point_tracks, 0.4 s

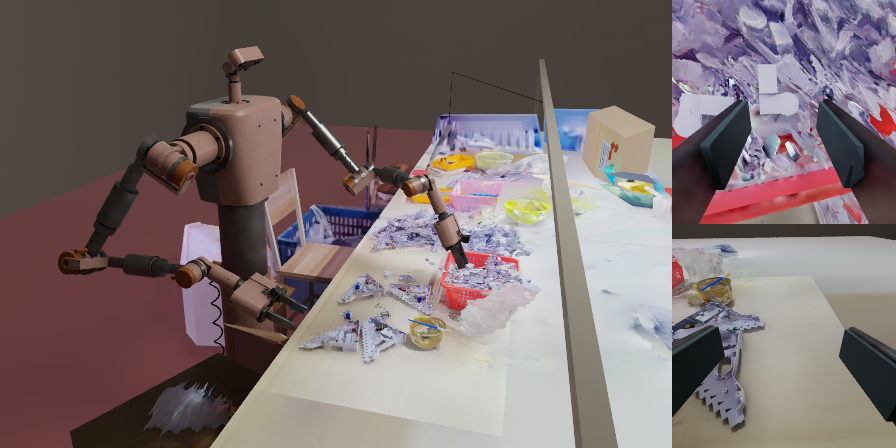R -107 241 1565, 88 44 -18, -35 33 -88, 78. L 412 127 1955, 39 92 3, -41 20 -89, 44. Camera 895, 0 -94 -34
0: (255.6, 295.1, 1.587)
1: (302.3, 307.8, 1.608)
2: (287.0, 325.4, 1.522)
10: (448.5, 228.9, 1.952)
11: (460.3, 265.5, 1.927)
12: (464.7, 260.4, 1.984)

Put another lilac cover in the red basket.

0: (255.6, 295.7, 1.586)
1: (302.4, 308.5, 1.607)
2: (287.0, 326.1, 1.521)
10: (441.2, 210.1, 1.938)
11: (451.4, 247.3, 1.926)
12: (451.6, 242.4, 1.987)
